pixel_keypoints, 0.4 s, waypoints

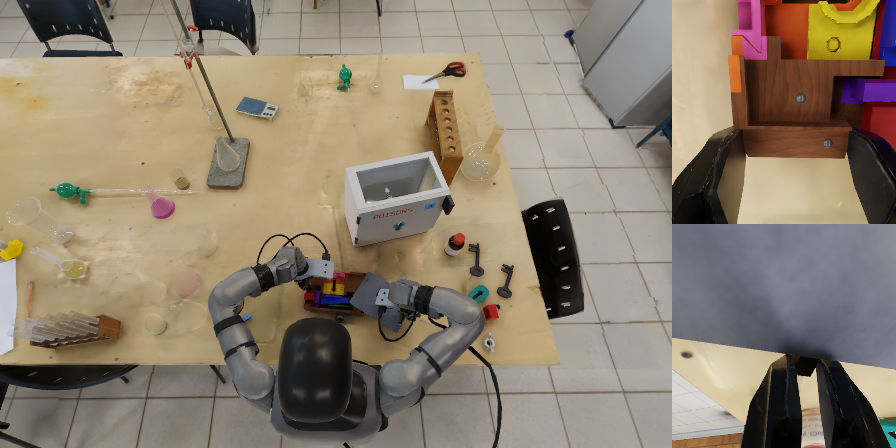R 213 255 975, 25 53 81, 35 -83 43, 12. L -75 161 1026, 23 43 87, -9 90 -42, 53. Camera 1024, -1 -44 -90

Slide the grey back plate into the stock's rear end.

R580614497582639503583628498 L465565497478602497482572492
